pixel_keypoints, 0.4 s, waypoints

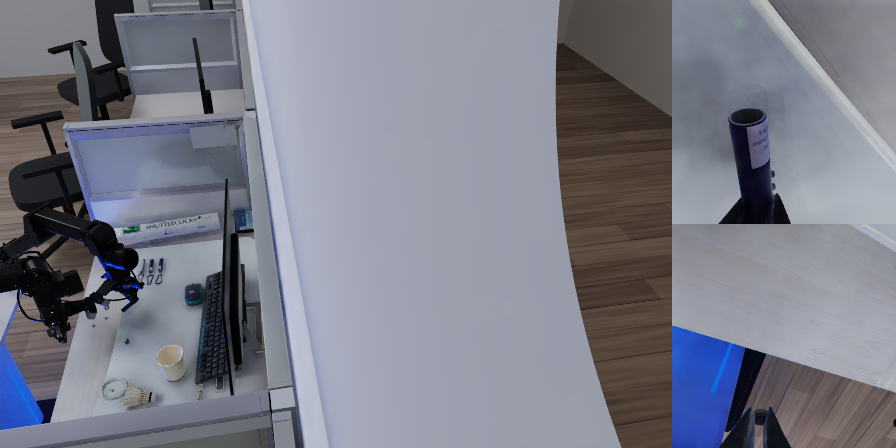R -747 315 1505, -1 81 59, 50 51 -70, 7. L -624 232 1694, 21 81 55, -85 -14 52, 11. Camera 1305, 0 -80 -60

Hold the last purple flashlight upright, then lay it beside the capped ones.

R216624500228668498230675502 L271559499290606486294605491
